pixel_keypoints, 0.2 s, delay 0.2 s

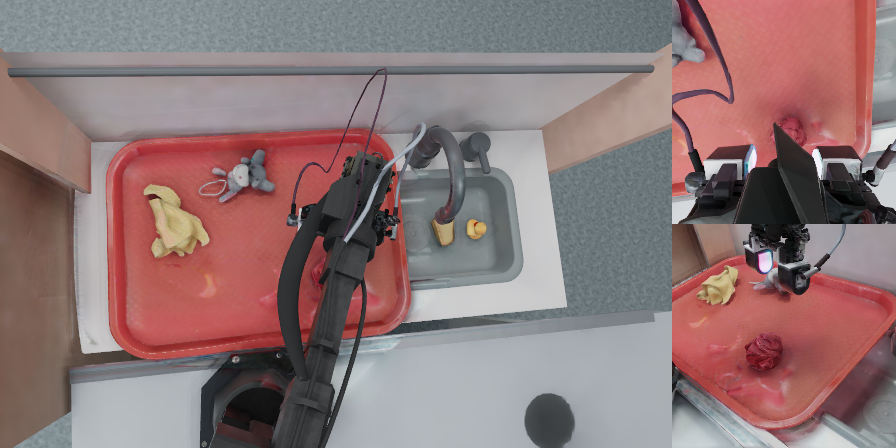R 4 9 591, -16 33 93, 98 13 13, 46. Camera 760, 16 -14 -98

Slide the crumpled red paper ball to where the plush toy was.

R522454498473503497529516499
